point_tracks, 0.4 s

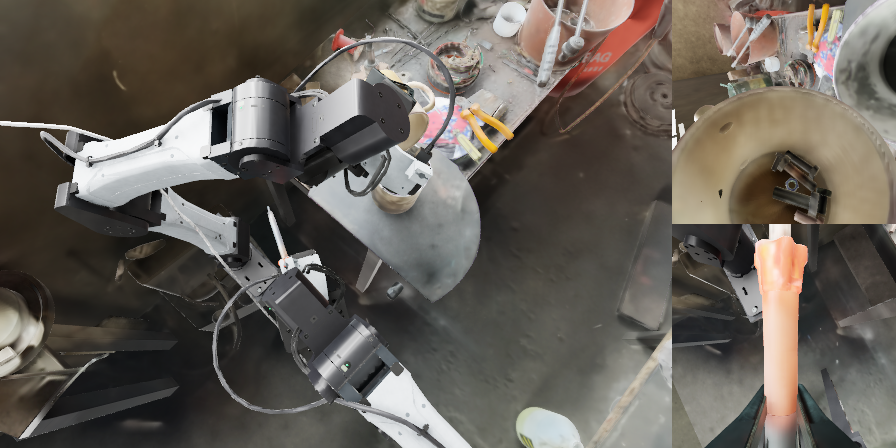R -58 138 652, -31 -4 95, 92 -27 29, 18. L 75 -148 536, 55 -43 71, -40 61 68, 79. Camera 849, 0 -29 -96
0: (321.1, 327.4, 0.538)
1: (290.5, 310.4, 0.647)
2: (311.9, 302.9, 0.658)
10: (343.3, 140.5, 0.451)
11: (373.6, 143.1, 0.570)
12: (409.8, 85.1, 0.502)

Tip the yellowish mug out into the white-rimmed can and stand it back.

0: (321.1, 327.3, 0.538)
1: (294.5, 309.1, 0.649)
2: (308.1, 304.3, 0.656)
10: (352.1, 152.3, 0.464)
11: (373.9, 136.0, 0.578)
12: (416.0, 97.4, 0.513)
